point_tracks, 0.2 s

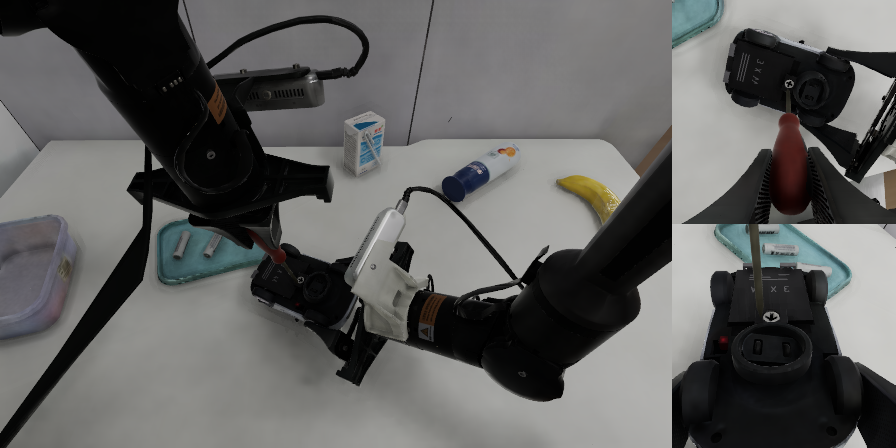R -5 89 450, -73 -5 68, 43 -81 40, 80. L -71 8 343, 18 55 81, 98 0 -22, 19. Camera 465, 1 -66 -75
0: (417.2, 317.7, 0.369)
1: (313.2, 333.2, 0.430)
2: (348.4, 261.6, 0.471)
10: (197.3, 137.5, 0.245)
11: (279.7, 232.8, 0.338)
12: (241.1, 232.6, 0.347)

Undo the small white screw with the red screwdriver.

0: (417.2, 317.6, 0.369)
1: (321.0, 317.3, 0.439)
2: (341.7, 275.4, 0.462)
10: (185.9, 126.2, 0.240)
11: (264.1, 229.5, 0.333)
12: (246.4, 216.1, 0.345)
